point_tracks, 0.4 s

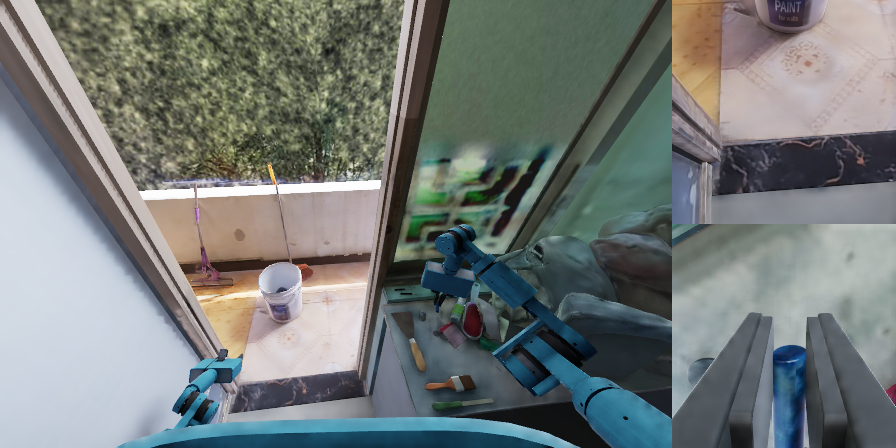R 362 274 812, 0 82 57, 94 19 -29, 9. L -420 535 914, -2 18 98, 100 0 2, 72. Base. Camera 742, -1 -82 -57
0: (447.1, 277.8, 0.744)
1: (433.6, 299.9, 0.816)
2: (442.3, 302.3, 0.807)
10: (215.9, 371.3, 0.796)
11: (242.4, 357.7, 0.915)
12: (219.2, 358.0, 0.913)
base: (0.000, 0.000, 0.000)

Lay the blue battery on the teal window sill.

0: (443.8, 272.2, 0.764)
1: (432.4, 294.8, 0.834)
2: (438.2, 296.2, 0.829)
10: (215.9, 371.4, 0.796)
11: (242.4, 357.7, 0.915)
12: (219.2, 358.0, 0.913)
